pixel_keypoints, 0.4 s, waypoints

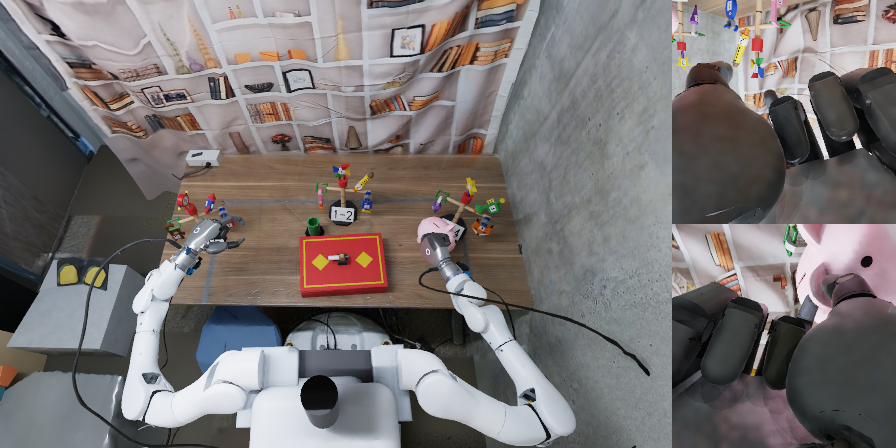R 356 50 1316, 49 -43 76, 70 71 -5, 10, tips -33 -154 230, -33 -171 229, -9 -140 134, 11 -142 126, 27 -153 114. L -309 26 1228, 79 3 62, -3 -100 9, 39, tips -42 145 229, -42 194 229, -13 148 138, 9 151 137, 24 157 120. Camera 1416, -2 -47 -88

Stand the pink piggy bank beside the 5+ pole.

R546528476554499479559505480 L369511500406501500406524500t500500500i500501500
